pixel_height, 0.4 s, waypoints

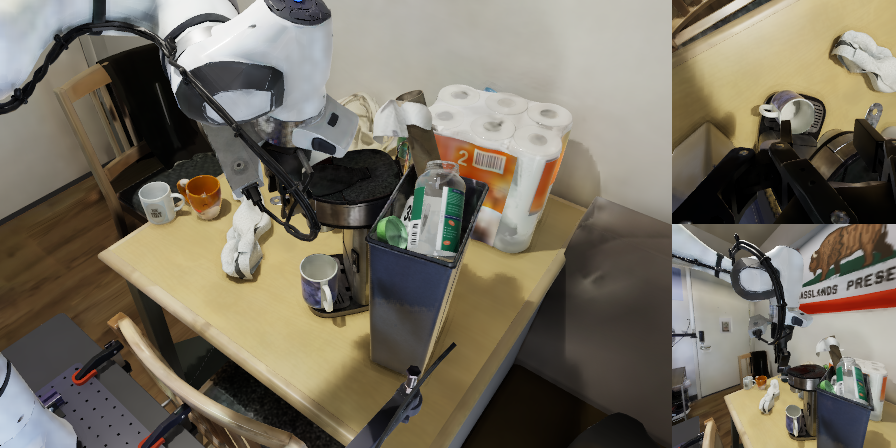R -82 532 633, -13 96 24, -43 -28 86, 50. Camera 936, 0 68 74, 100 0 0

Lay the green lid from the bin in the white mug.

R341196424517521500485
